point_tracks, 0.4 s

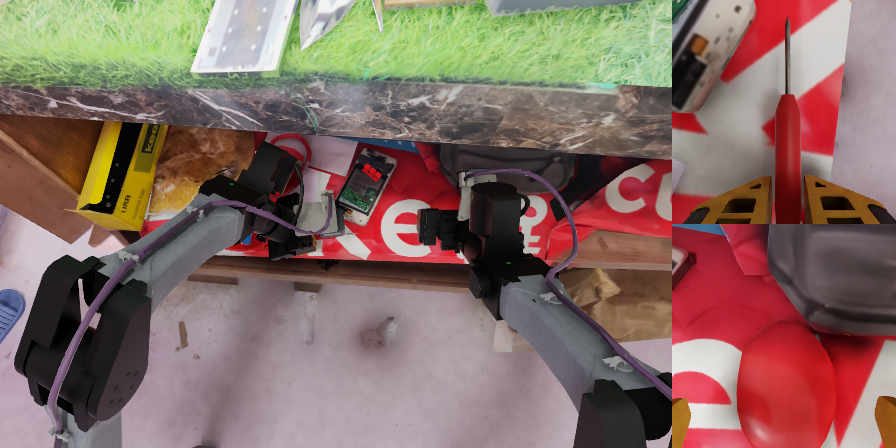R 211 -16 760, -1 -37 93, 100 -1 0, 92. L -45 24 790, 47 26 84, 10 93 -34, 12. Camera 760, 0 -37 -93
0: (479.0, 243.3, 0.648)
1: (425.3, 215.2, 0.759)
2: (489.8, 214.6, 0.760)
10: (270.9, 219.9, 0.688)
11: (311.5, 246.0, 0.784)
12: (310.0, 229.2, 0.795)

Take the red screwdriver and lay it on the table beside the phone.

0: (478.7, 244.6, 0.650)
1: (424.9, 216.8, 0.762)
2: (489.6, 216.1, 0.762)
10: (271.3, 218.1, 0.692)
11: (312.4, 241.1, 0.789)
12: (311.4, 230.8, 0.796)
